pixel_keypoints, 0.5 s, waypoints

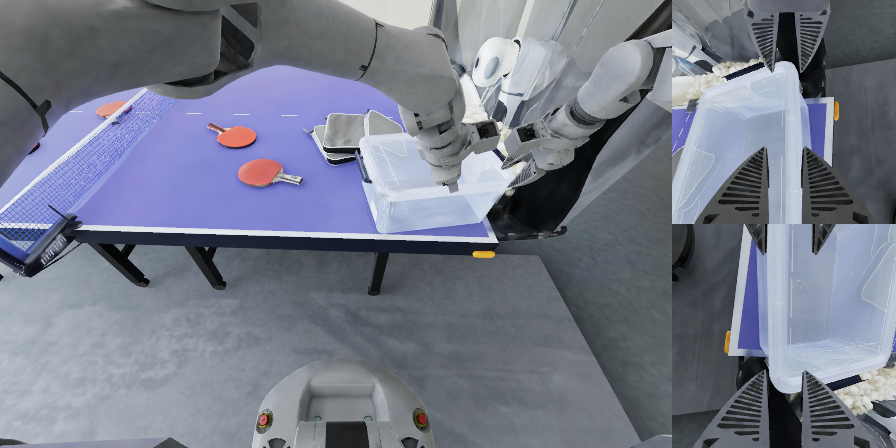R 451 -126 701, 7 29 96, -14 -95 29, 44. L 291 -112 687, 45 19 87, 14 95 -28, 45. Base. Head 0 48. Camera 651, 0 -66 -75

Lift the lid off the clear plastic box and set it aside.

R697405531673453528666425524 L607420530614461527609430523 B500500500 E500499
